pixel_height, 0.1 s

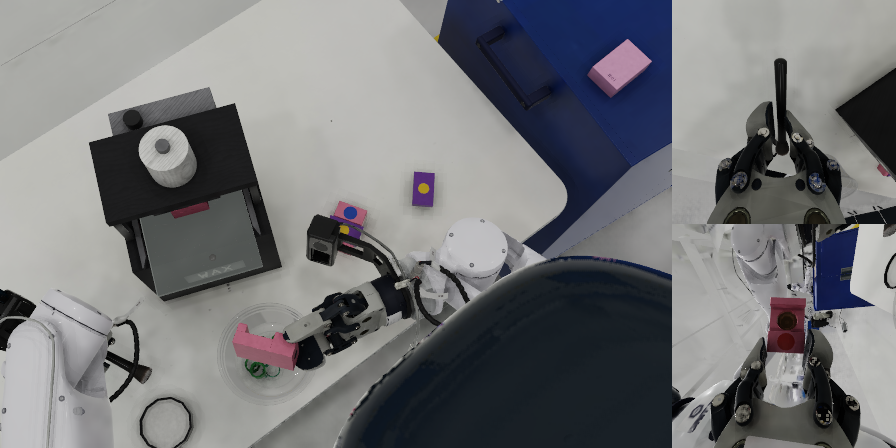R -50 830 127, -89 -14 -44, -5 98 -21, 48. L -330 985 141, -17 98 13, 46 -4 88, 10. Camera 1052, 0 95 31, 100 0 0

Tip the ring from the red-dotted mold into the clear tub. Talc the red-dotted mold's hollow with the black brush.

R304327217534495490482 L080354087520514523490
